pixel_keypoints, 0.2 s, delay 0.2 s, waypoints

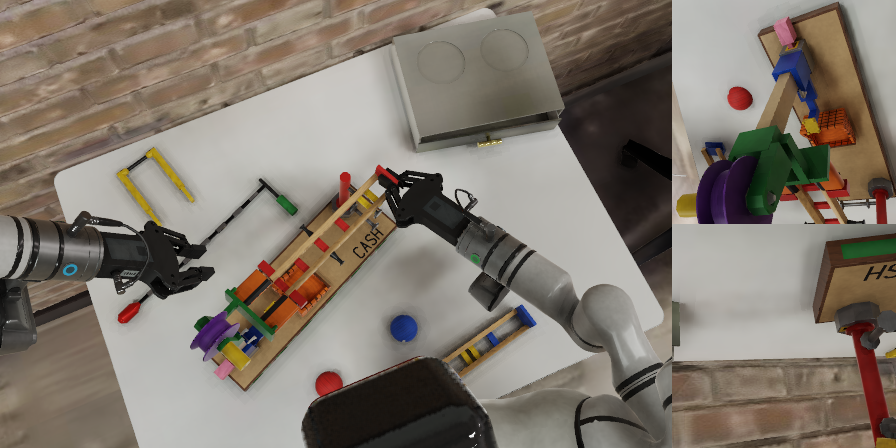R 71 -62 889, -72 -54 43, -68 68 -29, 5. L -162 45 750, 63 11 77, -41 -80 44, 24. Camera 990, 0 -27 -96

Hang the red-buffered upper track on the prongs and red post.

R620504507555428506546442507 L271546500358537499368579501
